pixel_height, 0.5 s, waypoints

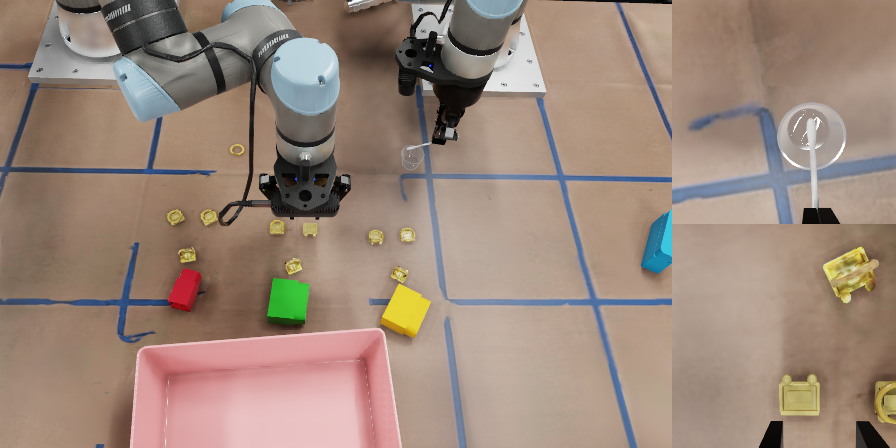R -6 762 453, 0 100 0, -100 0 -3, 35. L 215 720 578, 0 100 0, 15 0 99, 2. Camera 804, 5 87 49, 100 -6 0

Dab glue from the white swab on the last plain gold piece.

R244144040500500500501 L439138084500500500498
